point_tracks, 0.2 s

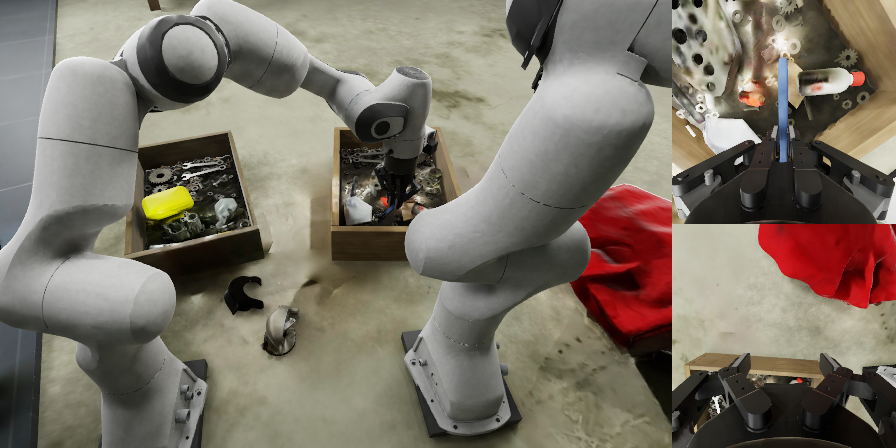R 464 -234 901, 0 70 71, 6 71 -70, 85. L 148 -58 1009, 0 72 69, 74 47 -48, 11. Camera 794, 0 -71 -71
0: (565.1, 66.7, 0.815)
1: (533.9, 107.5, 0.937)
2: (553.8, 132.2, 0.864)
10: (400.6, 161.3, 0.926)
11: (400.1, 203.8, 1.002)
12: (390.1, 198.3, 1.017)

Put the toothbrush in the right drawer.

0: (565.0, 66.7, 0.815)
1: (533.9, 107.5, 0.937)
2: (553.8, 132.2, 0.864)
10: (400.4, 166.6, 0.943)
11: (398.4, 206.6, 1.023)
12: (392.0, 203.1, 1.032)
